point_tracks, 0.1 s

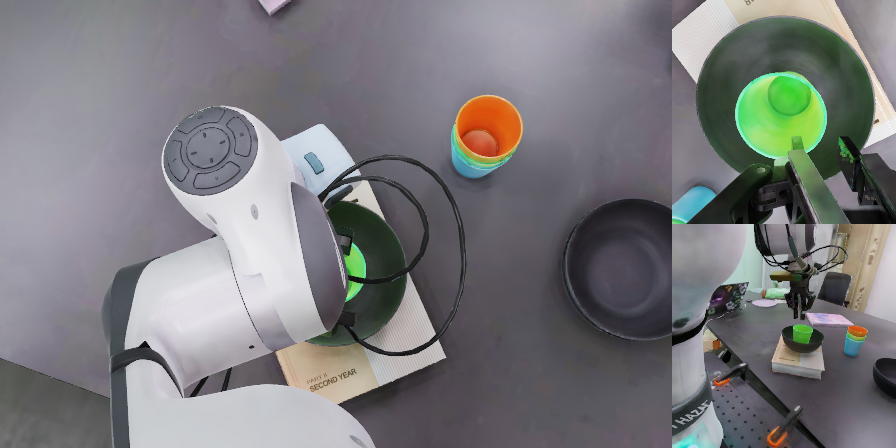R -38 26 913, 15 21 97, -97 -16 18, 31. Camera 1061, 0 -22 -98
0: (277.2, 224.0, 0.797)
1: (323.8, 251.6, 0.909)
2: (278.5, 243.9, 0.918)

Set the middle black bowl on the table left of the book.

0: (318.6, 221.8, 0.781)
1: (361.8, 253.2, 0.891)
2: (315.1, 246.0, 0.901)
